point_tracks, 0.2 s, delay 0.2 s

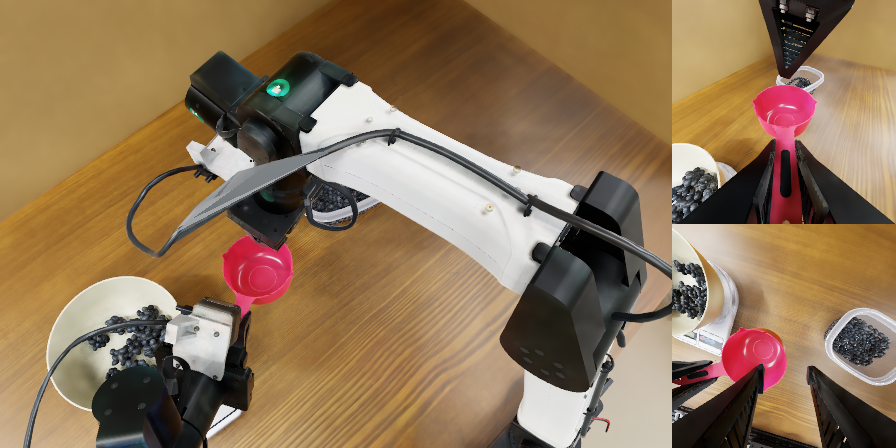R -77 -1 626, -20 38 90, 51 -75 43, 40. L -117 112 610, 26 -61 75, 96 25 -13, 19. Camera 745, 0 -43 -90
0: (282.5, 177.0, 0.517)
1: (257.6, 241.8, 0.613)
2: (285.5, 204.8, 0.638)
10: (188.6, 408.7, 0.520)
11: (252.0, 323.6, 0.607)
12: (221.3, 314.6, 0.612)

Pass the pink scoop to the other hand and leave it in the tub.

0: (282.7, 194.8, 0.549)
1: (262.2, 256.9, 0.643)
2: (288.4, 221.1, 0.669)
10: (188.6, 408.7, 0.520)
11: (244.6, 321.4, 0.609)
12: (228.7, 316.8, 0.611)
